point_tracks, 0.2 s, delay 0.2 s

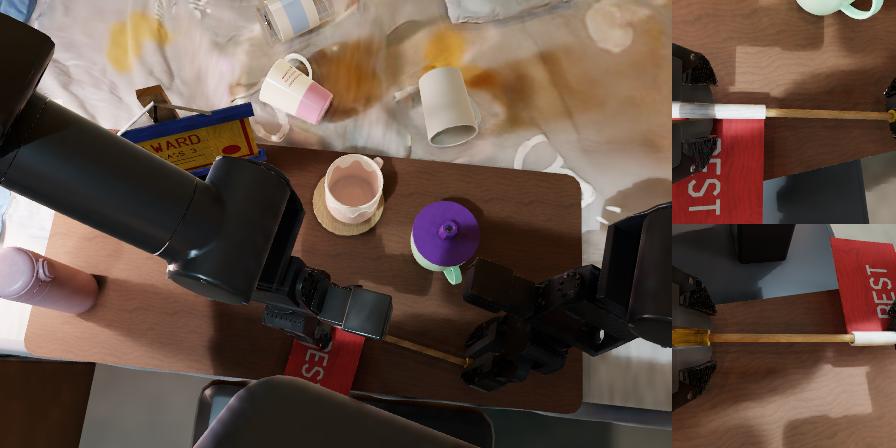R 190 194 789, -38 45 81, 27 -78 56, 15. L -11 134 798, 26 33 91, -28 93 -25, 14. Camera 925, 0 -26 -97
0: (528.1, 338.2, 0.692)
1: (470.1, 374.0, 0.779)
2: (473.5, 351.3, 0.798)
10: (301.0, 301.3, 0.689)
11: (324.7, 330.2, 0.794)
12: (331.4, 307.1, 0.802)

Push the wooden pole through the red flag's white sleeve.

0: (501.4, 329.6, 0.695)
1: (447.3, 361.5, 0.786)
2: (449.5, 348.5, 0.797)
10: (301.7, 301.1, 0.689)
11: (327.0, 325.2, 0.795)
12: (330.9, 311.5, 0.800)
